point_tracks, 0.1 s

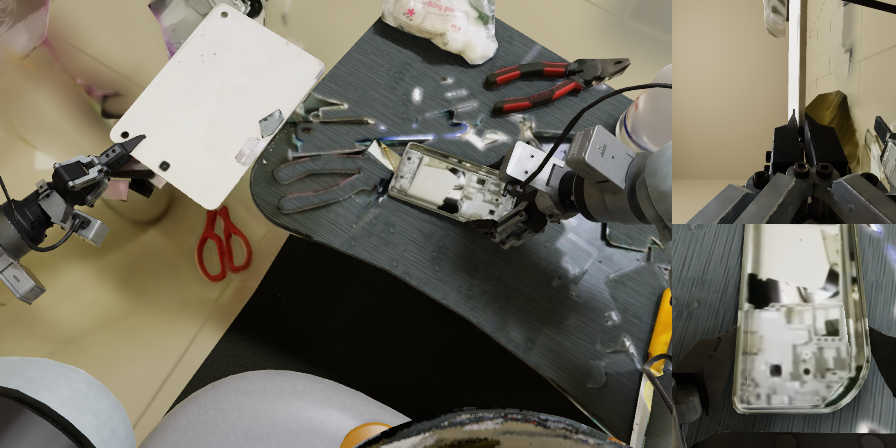R 183 -36 973, -55 0 84, 38 -89 25, 78. L -262 -112 1018, 78 -61 17, 0 27 96, 3. Camera 940, 0 -28 -96
0: (552.9, 192.0, 0.872)
1: (466.0, 229.8, 0.961)
2: (491.9, 162.0, 0.985)
10: (64.5, 194.2, 0.997)
11: (141.9, 143.6, 1.029)
12: (137.5, 137.0, 1.006)

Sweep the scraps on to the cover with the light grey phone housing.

0: (514.0, 178.3, 0.875)
1: (437.8, 203.5, 0.970)
2: (453.2, 164.3, 0.984)
10: (64.5, 194.4, 0.997)
11: (141.6, 143.2, 1.027)
12: (137.9, 137.6, 1.008)
